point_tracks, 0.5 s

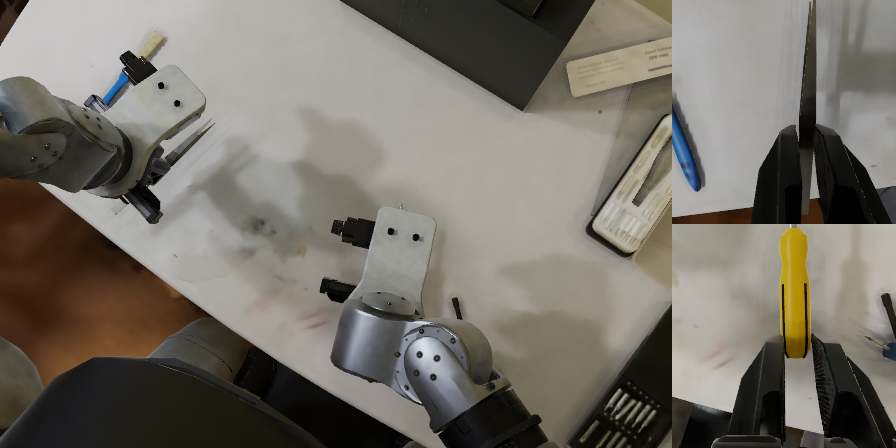R 42 70 797, 7 -6 100, 97 23 -6, 13. L -162 -54 822, 19 2 98, 68 72 -15, 8. Camera 845, 0 -18 -98
0: (379.9, 326.5, 0.678)
1: (365.3, 298.3, 0.798)
2: (401.4, 306.9, 0.796)
10: (102.1, 151.7, 0.704)
11: (170.1, 175.7, 0.820)
12: (150.6, 154.5, 0.824)

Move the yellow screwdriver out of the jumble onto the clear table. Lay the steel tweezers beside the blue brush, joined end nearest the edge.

0: (343.5, 311.4, 0.691)
1: (347.9, 288.2, 0.811)
2: (367.6, 298.2, 0.809)
10: (71.9, 126.0, 0.720)
11: (136.8, 144.1, 0.838)
12: (120.4, 131.7, 0.840)
